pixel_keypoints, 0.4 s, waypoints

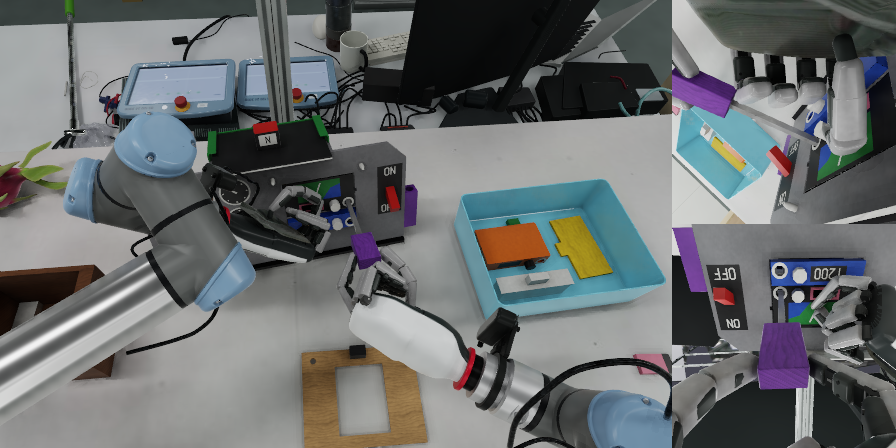R 51 55 693, -21 -73 65, -98 17 -13, 36, tips -6 79 237, -4 136 227, -24 81 150, -42 83 144, -64 89 139. L -34 -49 800, 61 -59 53, 29 79 54, 0, tips 8 114 218, 3 129 218, 19 91 151, 38 92 152, 53 88 141. Camera 794, 1 -53 -85

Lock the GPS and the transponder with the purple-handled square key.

R560674468543569468531572475i500500500 L437519500t500499500i500500500m500500500
